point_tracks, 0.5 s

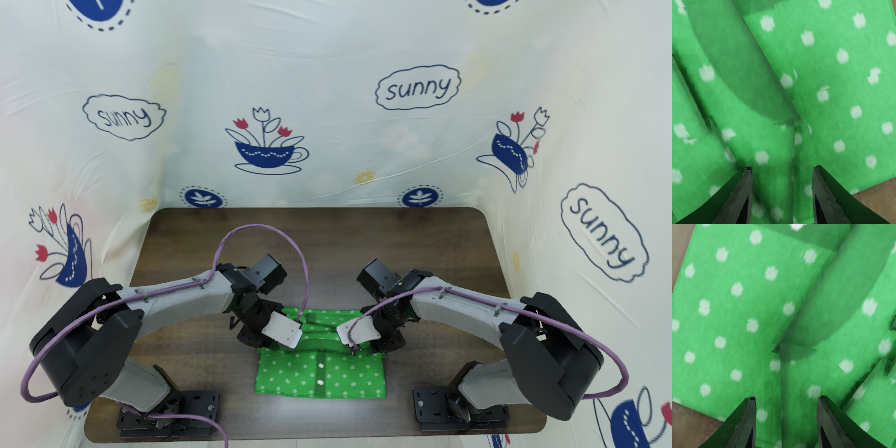R 73 278 814, -34 69 64, -38 -72 58, 31. L -140 270 822, 29 70 65, -38 71 -59, 31. Camera 880, 3 -56 -83
0: (390.4, 317.7, 0.737)
1: (372.4, 355.1, 0.799)
2: (362.9, 334.7, 0.829)
10: (253.0, 312.5, 0.743)
11: (270.4, 350.3, 0.807)
12: (281.0, 330.4, 0.837)

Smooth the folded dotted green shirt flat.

0: (390.4, 317.8, 0.737)
1: (369.4, 348.7, 0.809)
2: (365.7, 340.7, 0.820)
10: (253.1, 313.1, 0.743)
11: (273.8, 344.8, 0.816)
12: (278.0, 337.0, 0.827)
